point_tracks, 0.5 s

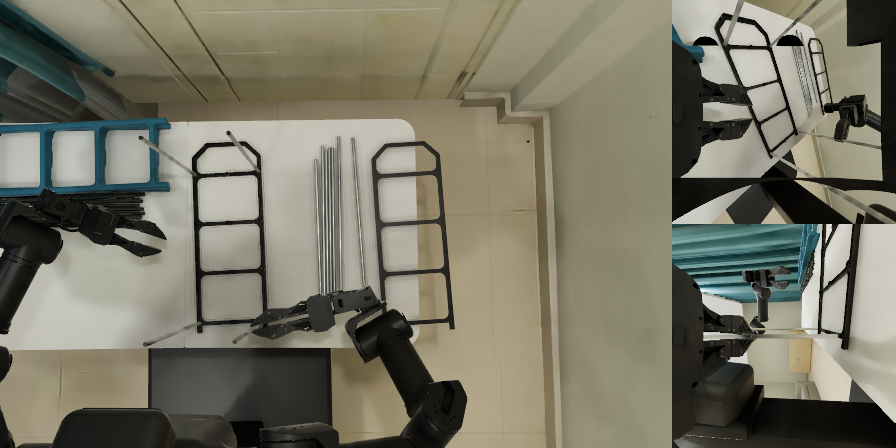R -177 231 1211, -97 22 -4, 22 97 -8, 8. L -432 46 1305, 66 31 69, -35 93 -8, 26. Camera 1434, 0 -9 -100
0: (309.5, 315.0, 1.215)
1: (256.0, 320.9, 1.212)
2: (258.7, 333.4, 1.210)
10: (110.3, 227.9, 1.223)
11: (153.6, 251.9, 1.303)
12: (160.9, 233.9, 1.307)

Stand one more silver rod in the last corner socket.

0: (310.2, 314.5, 1.225)
1: (257.4, 322.2, 1.222)
2: (259.3, 330.9, 1.220)
10: (110.2, 227.8, 1.223)
11: (153.5, 252.0, 1.303)
12: (160.9, 233.7, 1.307)
